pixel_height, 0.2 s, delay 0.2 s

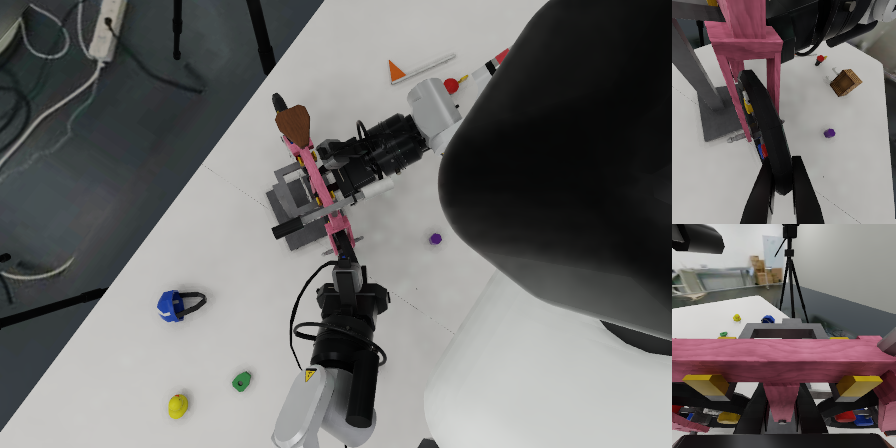R -31 756 193, -86 34 -39, -41 0 91, 22. L 38 783 35, 17 51 84, 96 -28 -2, 16. Camera 928, 0 99 16, 100 0 0

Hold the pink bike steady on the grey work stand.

R319185171500500500478 L357274156500500500484
